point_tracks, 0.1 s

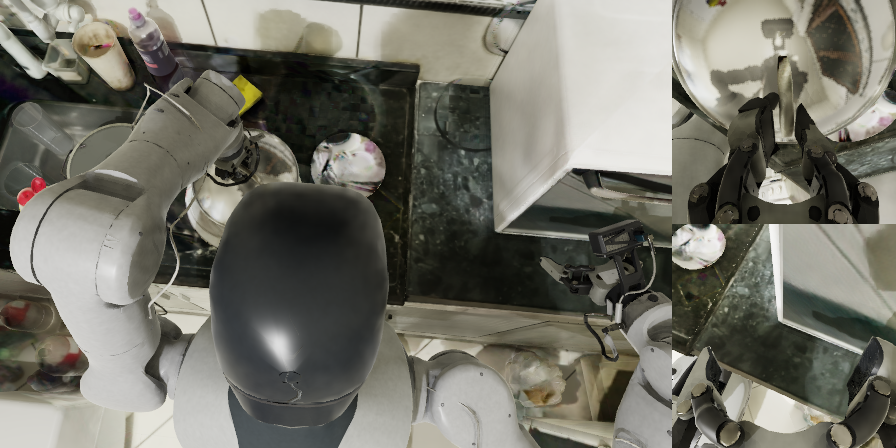R 409 39 780, -24 -59 77, 95 -30 7, 121. L -193 -114 935, 1 25 97, 53 -82 20, 13. Camera 1008, 1 -30 -95
0: (625.6, 296.1, 0.688)
1: (536.5, 258.9, 0.775)
2: (611.5, 234.3, 0.786)
10: (228.0, 144.4, 0.818)
11: (246.5, 162.2, 0.938)
12: (237.1, 175.1, 0.931)

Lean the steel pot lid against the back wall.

10: (233.9, 133.9, 0.814)
11: (251.9, 149.4, 0.933)
12: (246.9, 157.7, 0.931)
